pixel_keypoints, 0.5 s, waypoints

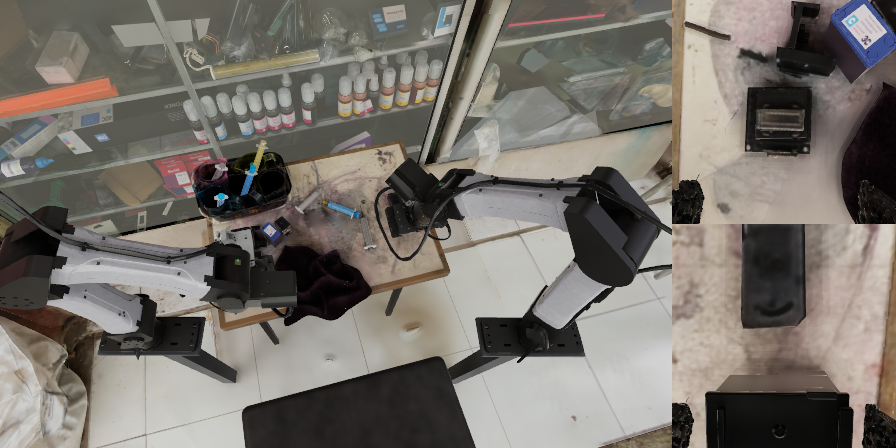R 170 -5 909, -8 16 98, 97 -21 11, 79. L -184 97 811, -12 -10 99, 98 -19 10, 72. Camera 837, -1 -48 -88

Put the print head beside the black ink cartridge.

R606456400566489410605468415 L411582560440557548401566555
